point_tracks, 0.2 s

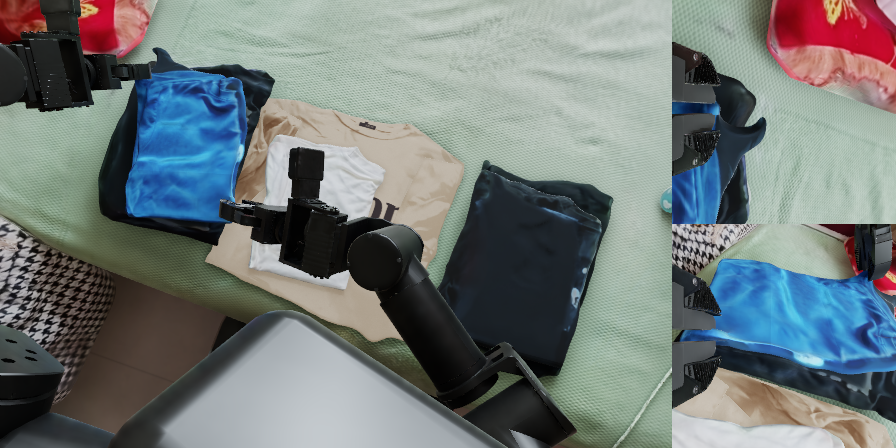R -182 -31 850, -67 -23 71, 73 1 69, 10. L -376 -282 886, 11 -31 95, 99 -1 -11, 9. Camera 935, 0 -22 -98
0: (272.9, 222.4, 0.765)
1: (227.0, 206.6, 0.840)
2: (241.5, 207.1, 0.860)
10: (96.8, 73.1, 0.772)
11: (141.7, 72.4, 0.884)
12: (126.8, 73.1, 0.887)

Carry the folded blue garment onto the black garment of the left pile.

0: (268.2, 221.2, 0.797)
1: (226.4, 207.5, 0.875)
2: (235.9, 207.7, 0.889)
10: (93.7, 77.4, 0.793)
11: (134.7, 76.5, 0.905)
12: (124.7, 77.1, 0.908)
